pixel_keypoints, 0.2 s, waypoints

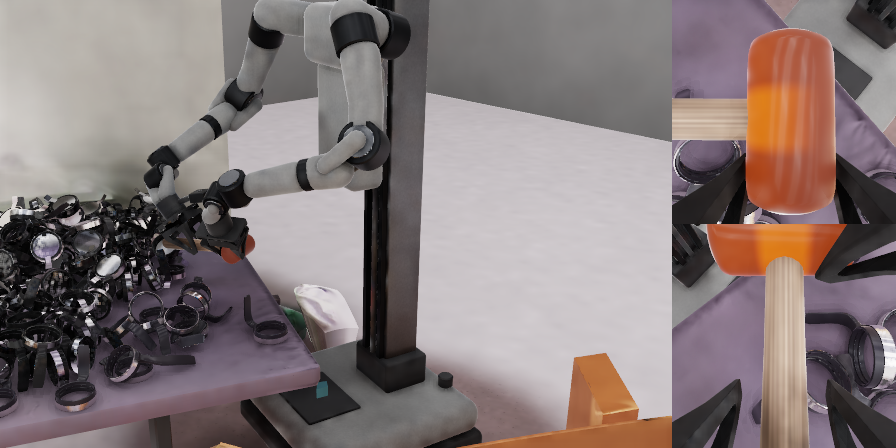R -322 51 1855, 58 81 6, -36 32 -88, 54. L -236 65 1789, 18 65 73, 94 11 -33, 49. Base. Camera 827, 0 -94 -34

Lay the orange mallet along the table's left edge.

R332463500370516501352533498 L381491500401543504393542496
